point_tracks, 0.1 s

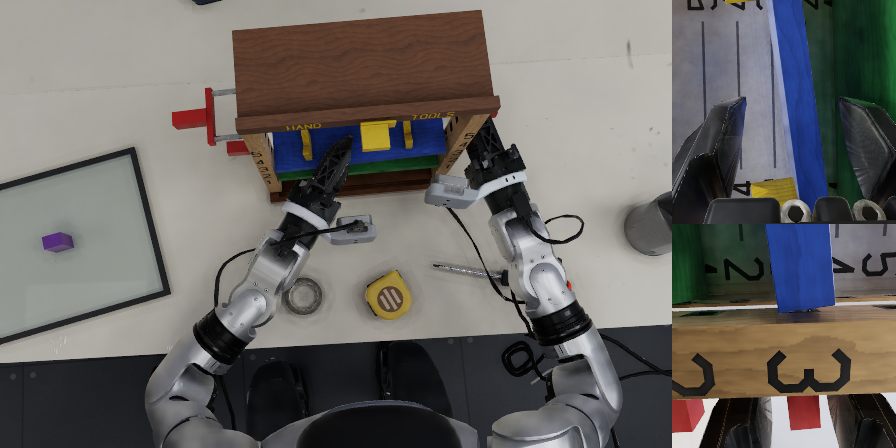R 167 -136 730, -34 -93 17, 0 -18 -98, 30. L 11 -90 733, 50 -85 16, -1 18 98, 51. Camera 831, 0 -17 -99
0: (507.7, 203.2, 0.710)
1: (465.9, 121.6, 0.755)
2: (474.8, 107.1, 0.706)
10: (296.6, 234.2, 0.713)
11: (344.4, 160.2, 0.768)
12: (346.1, 142.8, 0.698)

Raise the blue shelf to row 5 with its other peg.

0: (507.6, 203.3, 0.710)
1: (465.9, 121.5, 0.754)
2: (474.7, 107.2, 0.706)
10: (296.7, 232.1, 0.712)
11: (345.5, 158.2, 0.766)
12: (346.9, 140.8, 0.695)
